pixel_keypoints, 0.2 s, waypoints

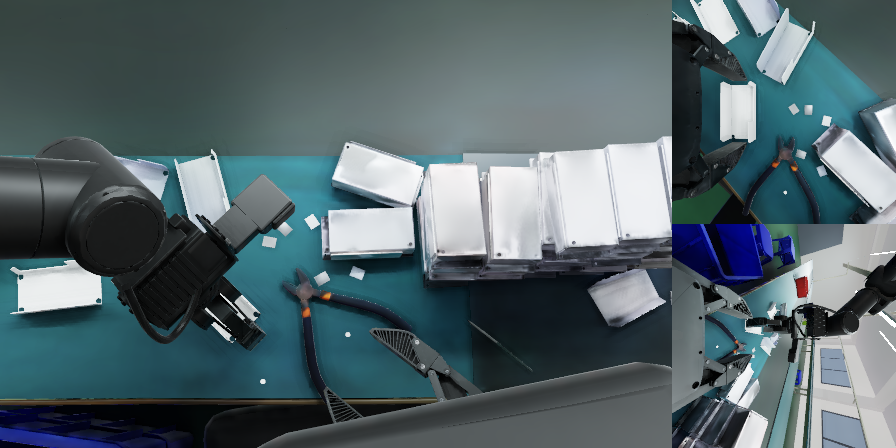R 20 136 705, -76 -53 38, 62 -76 18, 69. L -142 92 842, 0 22 97, 72 68 -16, 107. Camera 836, 0 -22 -97

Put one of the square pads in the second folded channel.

R624817501498758502555648502 L364593500419666501348561500
